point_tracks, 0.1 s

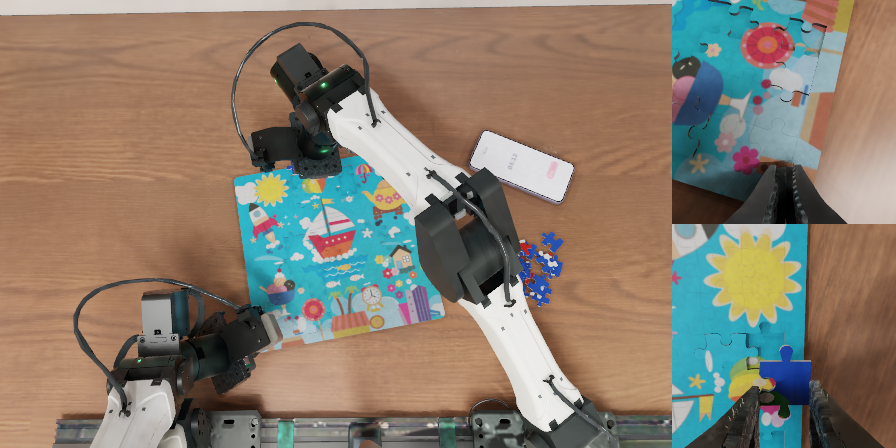R -52 -100 920, -23 25 94, -18 -96 22, 26. L -114 180 860, 60 -2 80, 44 85 -30, 0. Camera 890, -2 -33 -95
0: (319.3, 133.3, 0.807)
1: (306.8, 176.1, 0.915)
2: (302.1, 150.0, 0.925)
10: (199.5, 358.2, 0.764)
11: (264.5, 347.3, 0.856)
12: (259.3, 335.4, 0.863)

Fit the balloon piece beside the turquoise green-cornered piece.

0: (317.2, 142.9, 0.828)
1: (306.5, 184.9, 0.935)
2: (301.9, 161.9, 0.945)
10: (199.5, 362.6, 0.767)
11: (261.7, 353.3, 0.863)
12: (256.6, 341.6, 0.869)
